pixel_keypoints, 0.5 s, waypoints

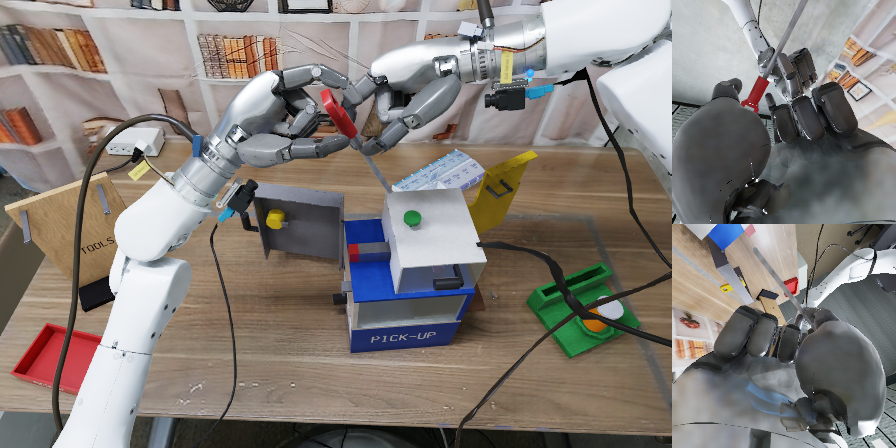R 27 -89 500, -49 84 23, 61 51 -61, 4, tips -47 -150 232, -46 -161 231, -21 -135 138, -1 -137 134, 13 -143 127. L 11 -109 459, 95 24 -19, 29 -91 29, 40, tips -67 141 219, -66 191 219, -33 154 123, -15 157 118, 1 164 112. Camera 789, 0 -63 -78

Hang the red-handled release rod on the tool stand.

R577243500510373517538401482t497504502i498496502 L409318500513338488508361513t507513495i507486496
